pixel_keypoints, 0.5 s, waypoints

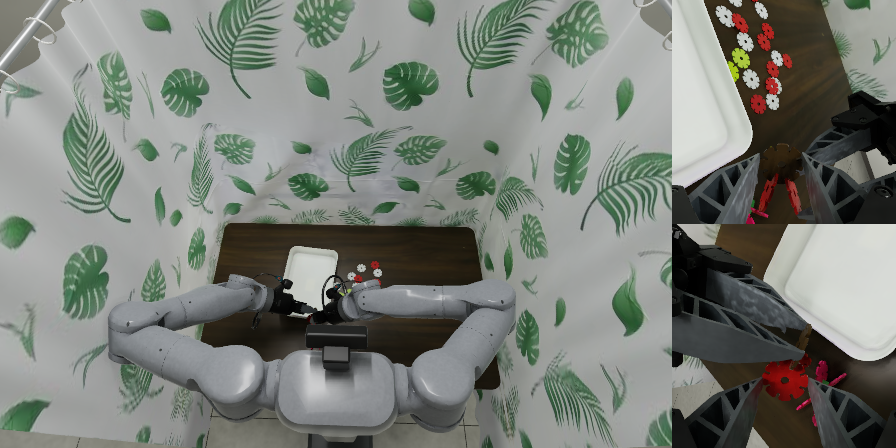R -63 304 1224, -61 40 68, 74 -3 68, 31. L -76 281 1239, 81 31 49, 53 -4 -85, 31. Camera 1320, -1 -52 -85

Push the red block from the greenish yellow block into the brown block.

R504634495475649499485645493 L443620500479634502474631496
